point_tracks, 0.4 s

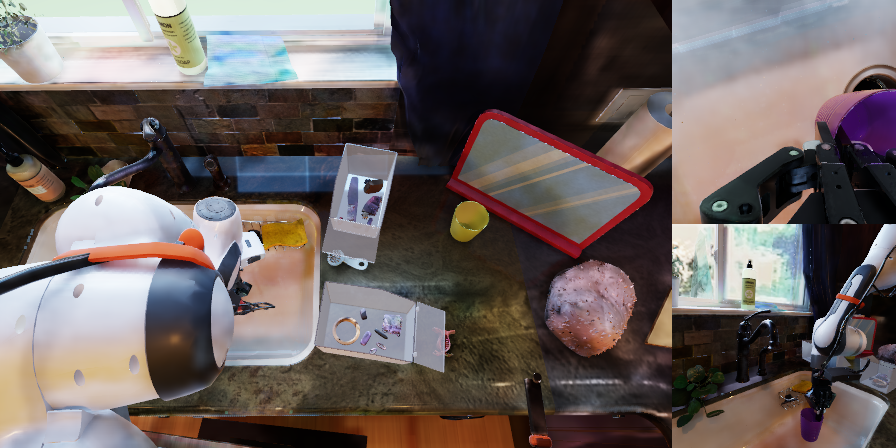R -271 177 943, -17 60 78, -95 -32 4, 6. Camera 850, -1 -47 -88
0: (223.2, 271.5, 0.850)
1: (230.9, 297.8, 0.943)
2: (221.2, 294.4, 0.944)

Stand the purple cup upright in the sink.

0: (231.9, 278.7, 0.903)
1: (237.8, 302.6, 0.996)
2: (230.4, 300.1, 0.997)
